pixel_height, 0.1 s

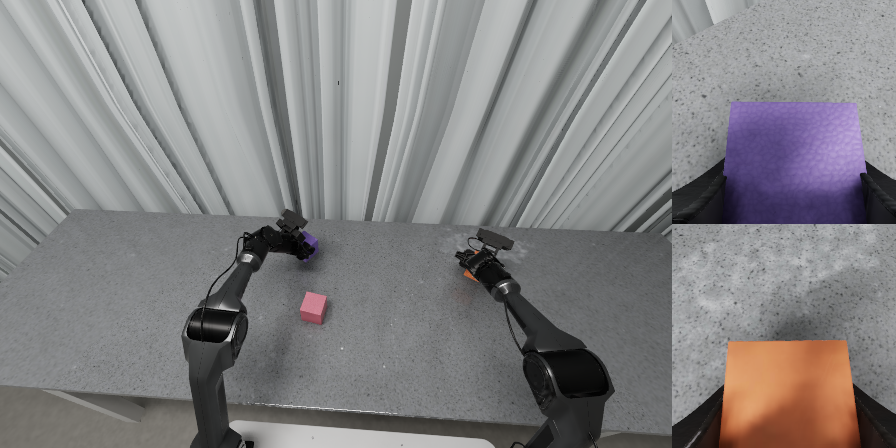R 438 701 514, 41 74 54, 81 -3 -58, 56. L -105 697 589, 47 73 51, 76 -3 -65, 56. Camera 780, 0 71 70, 100 0 0

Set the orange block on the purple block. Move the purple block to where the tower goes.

R481262091502498500485 L303245092500502501486
